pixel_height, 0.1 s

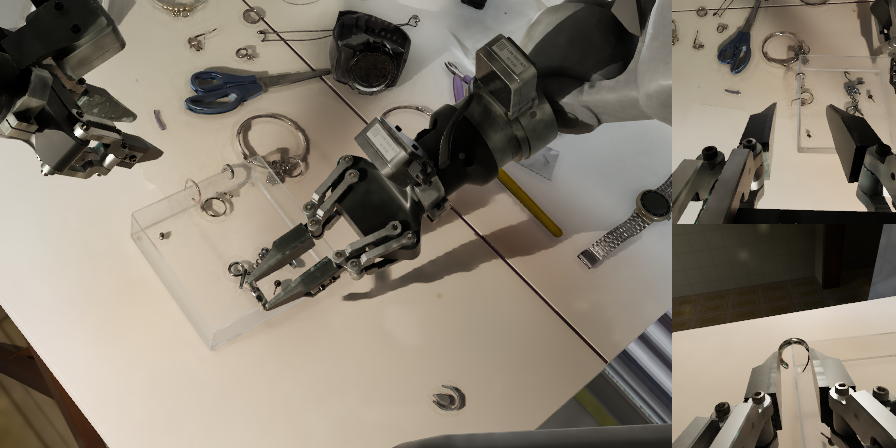R 76 639 362, -74 38 -55, -60 0 80, 23. L -30 573 440, 57 70 42, 59 0 -81, 36. Camera 699, 16 82 55, 98 -20 0

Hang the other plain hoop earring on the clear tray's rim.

R266293053500500500494 L138134126500500500501
